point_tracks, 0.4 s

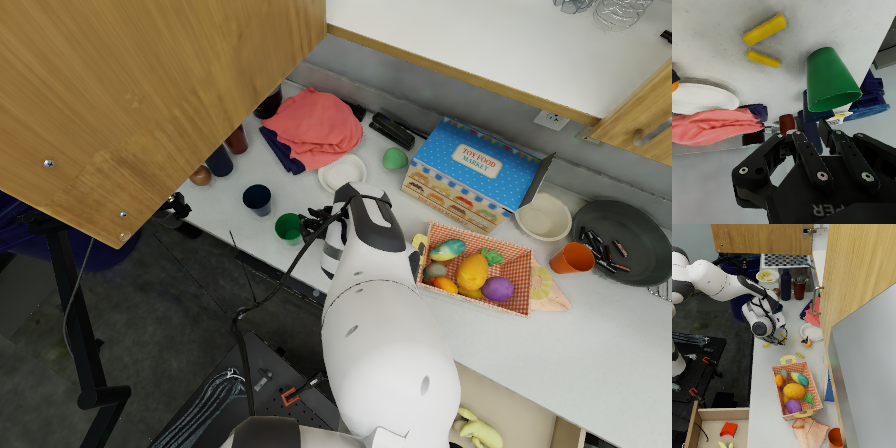R -75 -22 822, -61 -28 74, -75 52 -41, 28. Camera 1053, 0 -40 -92
0: (334.9, 229.0, 0.732)
1: (314.3, 210.9, 0.832)
2: (299.7, 220.2, 0.812)

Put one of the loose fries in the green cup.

0: (334.8, 235.8, 0.672)
1: (325.1, 225.3, 0.791)
2: (304.1, 233.2, 0.770)
